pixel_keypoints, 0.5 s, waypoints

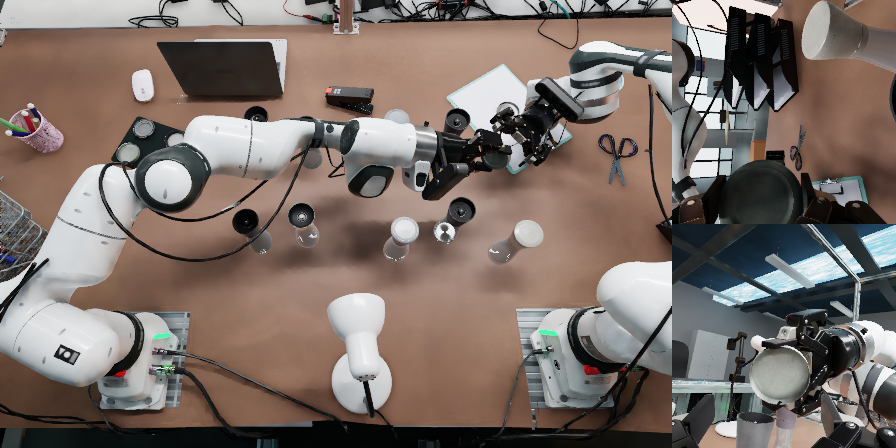R 386 -167 906, -68 55 -49, -68 -73 12, 89. L 355 -143 875, 95 7 29, -30 41 86, 64. Camera 1044, -2 -32 -95

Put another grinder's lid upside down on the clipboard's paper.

R681365468675426465641376464 L613394502655412482668395522
